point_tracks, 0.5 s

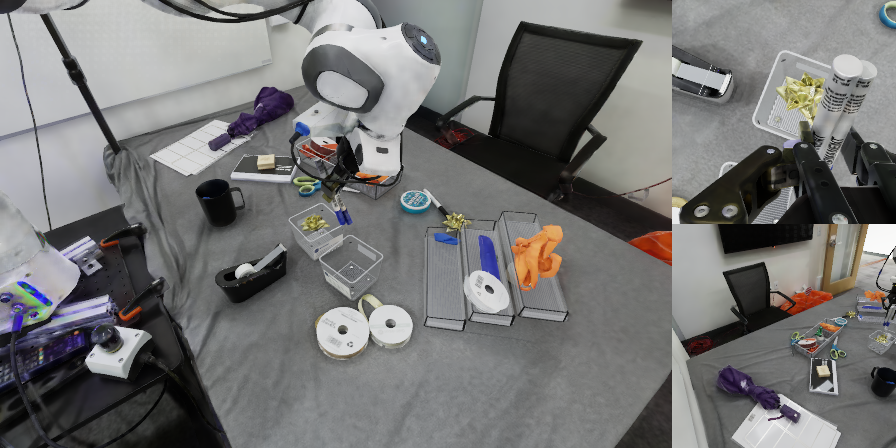R -7 -66 731, -35 48 80, 56 -58 59, 26. Camera 624, -5 -74 -68
0: (355.4, 154.5, 0.635)
1: (326.2, 197.7, 0.718)
2: (338.8, 186.0, 0.745)

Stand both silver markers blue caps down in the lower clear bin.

0: (363.6, 177.2, 0.577)
1: (333.9, 210.4, 0.675)
2: (341.0, 205.2, 0.685)
